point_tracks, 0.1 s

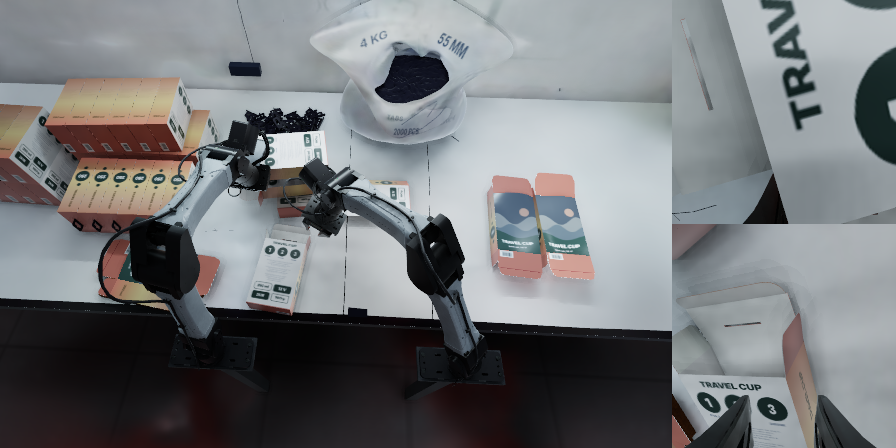R -57 14 1002, -33 42 84, 86 50 9, 33. L -214 -115 1016, 6 7 100, 99 15 -7, 1. Camera 987, -1 -50 -87
0: (329.1, 208.7, 0.901)
1: (306.3, 224.2, 1.000)
2: (323.3, 234.1, 1.004)
10: (243.9, 172.8, 0.896)
11: (261.2, 182.3, 1.015)
12: (253.6, 181.2, 1.017)

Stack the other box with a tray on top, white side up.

0: (324.2, 208.7, 0.906)
1: (302.3, 224.8, 1.004)
2: (319.1, 234.2, 1.009)
10: (244.4, 178.5, 0.924)
11: (260.0, 189.8, 1.042)
12: (252.9, 189.0, 1.043)
